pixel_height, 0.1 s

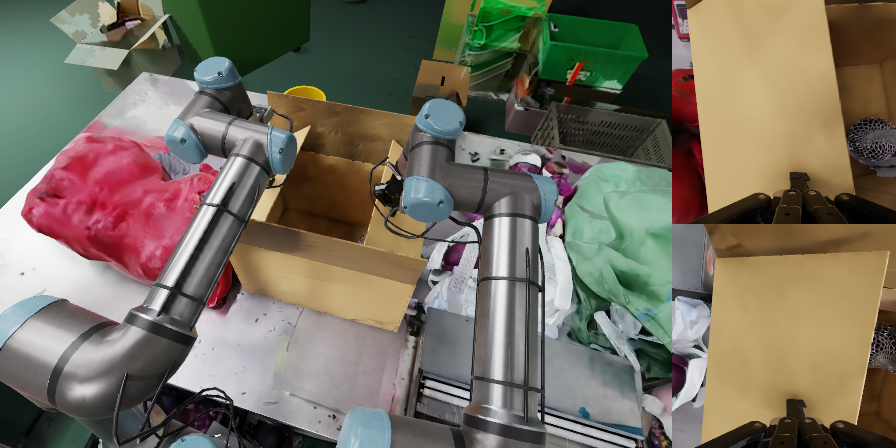R 135 683 520, -12 98 15, -98 -14 14, 0. L -167 683 616, 17 99 4, 91 -14 -40, 0. Camera 1093, 0 82 58, 100 0 0

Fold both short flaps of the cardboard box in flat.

R377222351488493501501 L285198351492508504500
